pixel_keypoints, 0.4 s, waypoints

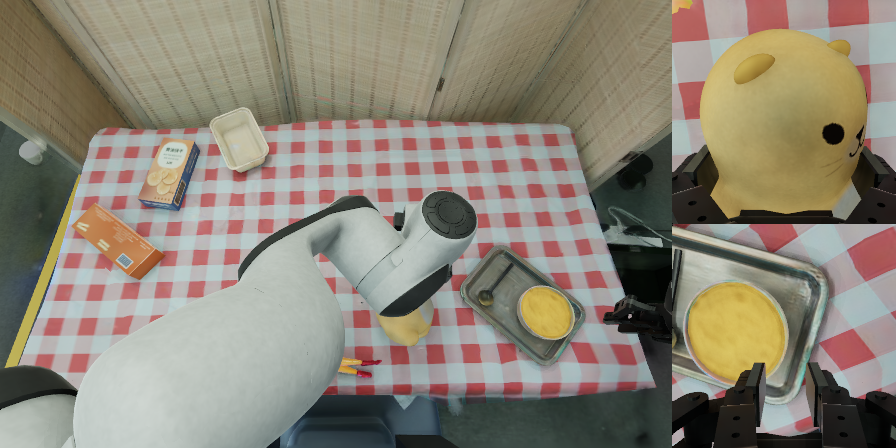R 525 182 665, -15 29 94, 86 51 -2, 25. L 145 114 743, 2 39 92, 100 7 -5, 76. Camera 864, -2 -38 -92

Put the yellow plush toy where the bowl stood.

R851643500 L582559515585585514558582512
